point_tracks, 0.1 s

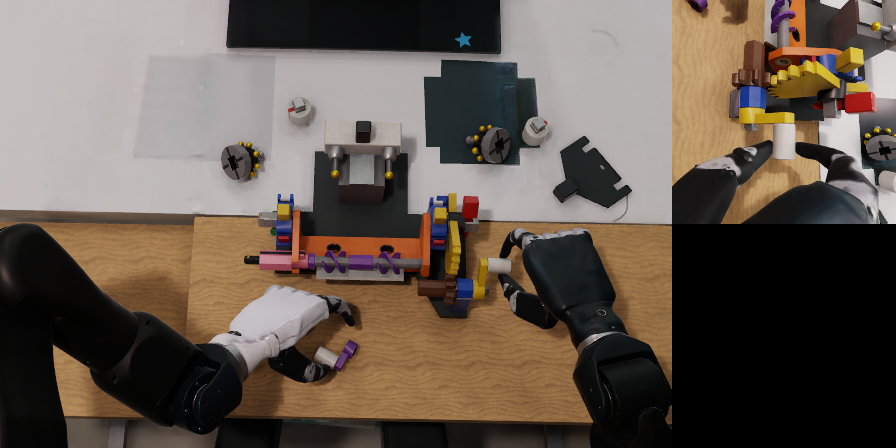R 191 48 1072, -49 -1 87, 2 -100 0, 16, tips 10 95 161, 10 136 176, -5 100 117, -19 108 113, -38 117 111. L -2 144 1090, 56 51 66, 47 -85 25, 52, tips 9 95 159, 11 167 162, 26 112 111, 34 109 111, 57 108 108. Camera 1117, 0 -35 -94
0: (578.1, 271.7, 0.968)
1: (502.4, 281.8, 1.072)
2: (503.1, 250.3, 1.072)
3: (0.010, 0.095, 0.161)
4: (0.010, 0.136, 0.176)
5: (-0.005, 0.100, 0.117)
6: (-0.019, 0.108, 0.113)
7: (-0.038, 0.117, 0.111)
10: (271.7, 300.8, 1.012)
11: (348.5, 320.3, 1.100)
12: (319.6, 374.9, 1.081)
13: (0.009, 0.095, 0.159)
14: (0.011, 0.167, 0.162)
15: (0.026, 0.112, 0.111)
16: (0.034, 0.109, 0.111)
17: (0.057, 0.108, 0.108)

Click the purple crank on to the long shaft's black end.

0: (578.3, 271.5, 0.968)
1: (502.8, 274.7, 1.072)
2: (503.1, 257.2, 1.072)
5: (-0.005, 0.101, 0.117)
10: (277.3, 308.5, 1.029)
11: (353.2, 326.1, 1.118)
12: (322.0, 383.6, 1.098)
13: (0.009, 0.096, 0.159)
15: (0.026, 0.113, 0.111)
